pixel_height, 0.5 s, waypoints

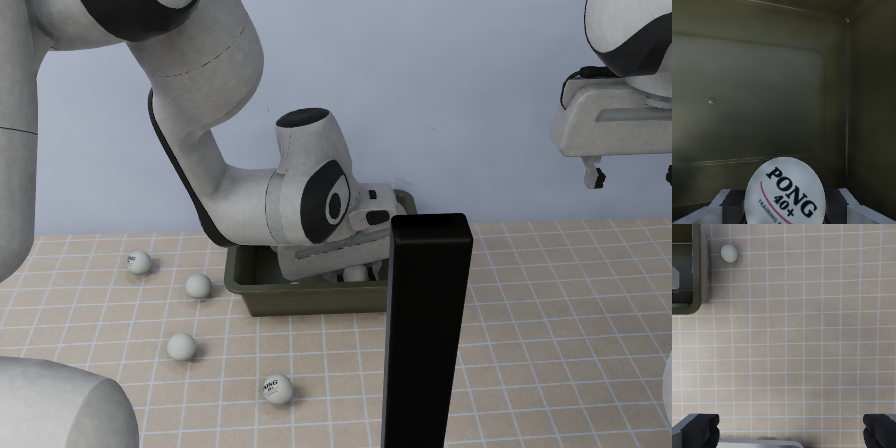R 327 380 584, 0 100 -3, 100 0 6, 78. L 30 652 719, 26 97 0, 96 -26 6, 39. Camera 706, 0 61 79, 100 0 0

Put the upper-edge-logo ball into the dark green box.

L357279050501500501512
